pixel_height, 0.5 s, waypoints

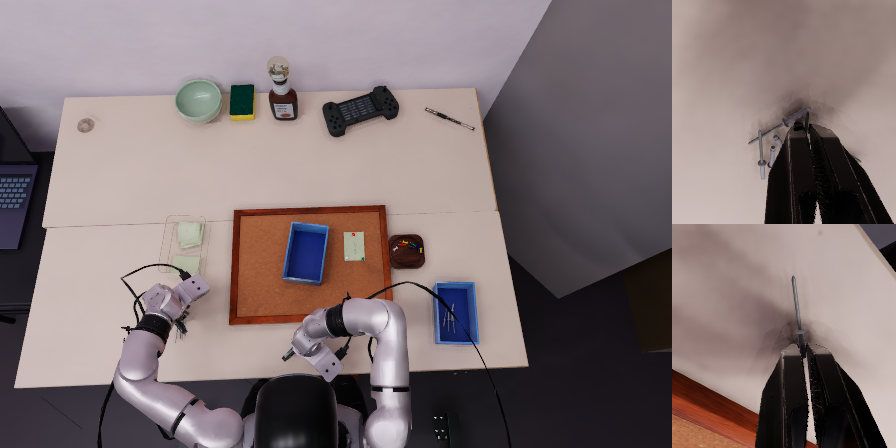R -55 1117 107, -2 100 -2, -70 -3 -71, 4. L -357 1113 186, 0 100 -1, 70 -1 -72, 2. Camera 1130, 1 94 35, 100 -1 0

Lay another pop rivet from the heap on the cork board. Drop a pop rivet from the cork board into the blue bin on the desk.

R310345039502501498496 L181313044500499500498
